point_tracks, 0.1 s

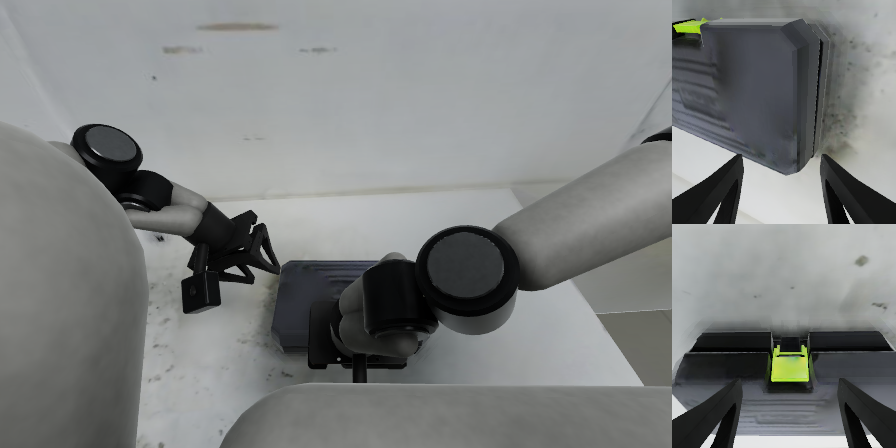R 23 162 433, 0 52 85, -100 0 0, 61. L -115 74 510, 51 61 61, -86 35 36, 48. Base. Camera 543, -1 -70 -71
0: (358.9, 323.1, 0.331)
1: (385.1, 347.9, 0.433)
2: (322.7, 347.9, 0.433)
10: (203.0, 224.8, 0.437)
11: (244.6, 278.8, 0.523)
12: (279.3, 265.5, 0.498)
base: (0.000, 0.000, 0.000)

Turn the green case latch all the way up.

done
